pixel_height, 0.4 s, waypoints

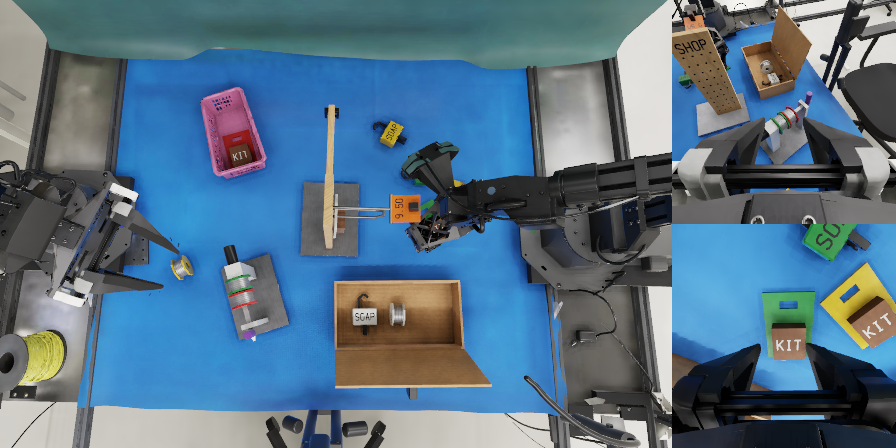R 194 735 135, -4 100 2, 87 2 49, 50. L -227 523 44, 83 44 -34, -37 -1 -93, 43. Camera 771, 1 98 19, 100 -1 0

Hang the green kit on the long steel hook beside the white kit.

R437229017500500497501 L160266248500500500499
